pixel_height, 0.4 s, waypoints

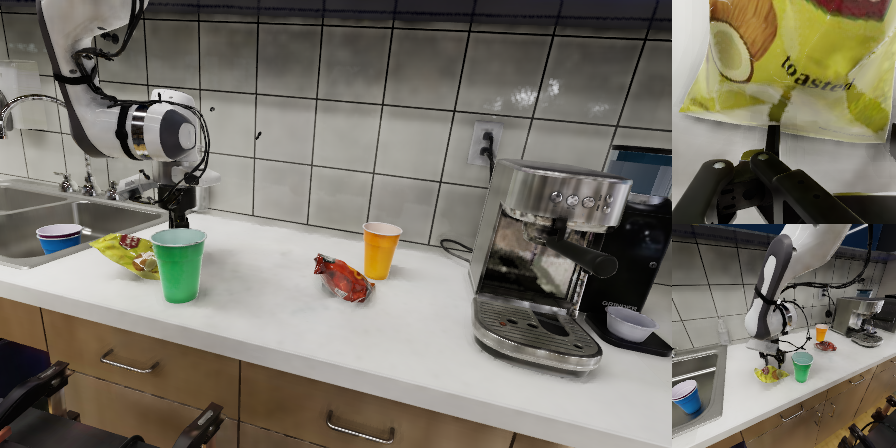R -321 313 684, 1 100 -2, -51 2 86, 70. Camera 329, 3 28 96, 100 -10 0

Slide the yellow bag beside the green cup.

R163257022502475501501
